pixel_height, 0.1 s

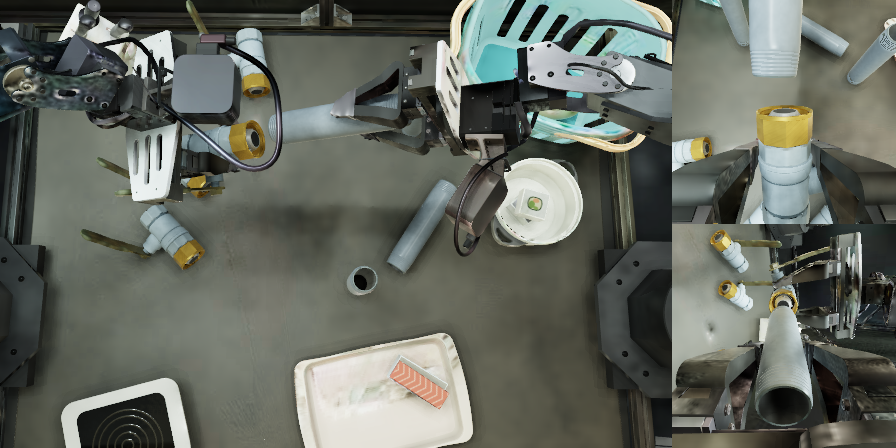R 22 474 174, -90 44 2, -43 -90 10, 33. L -103 537 167, 56 83 1, 2 -1 -100, 37. Camera 734, 2 99 15, 100 -2 0

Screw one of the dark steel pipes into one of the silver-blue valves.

R341120252498500500467 L232144185499501499463
